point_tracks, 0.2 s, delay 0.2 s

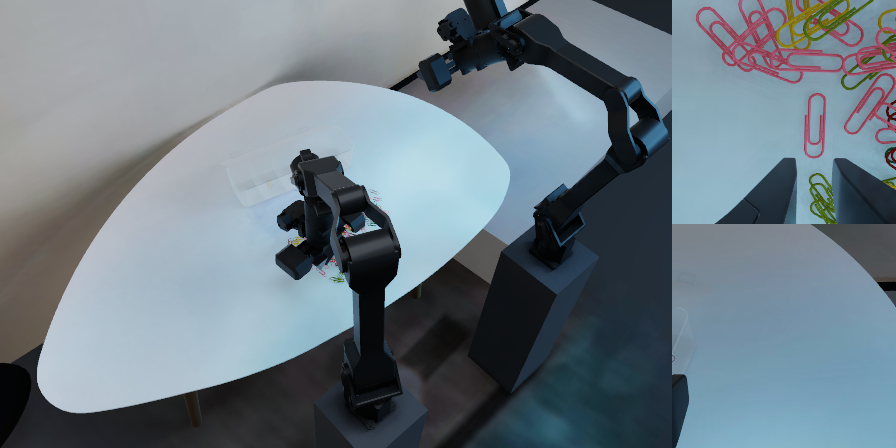R 202 -315 1313, -50 -1 87, 75 -50 43, 86. L -26 75 1280, 0 64 77, 69 -55 47, 12. Camera 1077, 0 -63 -77
0: (479.0, 52.6, 1.209)
1: (418.9, 76.4, 1.290)
2: (455.3, 55.3, 1.335)
10: (321.5, 222.9, 1.188)
11: (328.1, 258.0, 1.288)
12: (316.6, 267.6, 1.273)

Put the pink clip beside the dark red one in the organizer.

0: (479.0, 52.6, 1.209)
1: (418.9, 76.4, 1.290)
2: (455.4, 55.2, 1.335)
10: (323.7, 229.3, 1.203)
11: (330.1, 263.8, 1.301)
12: (318.7, 273.5, 1.286)
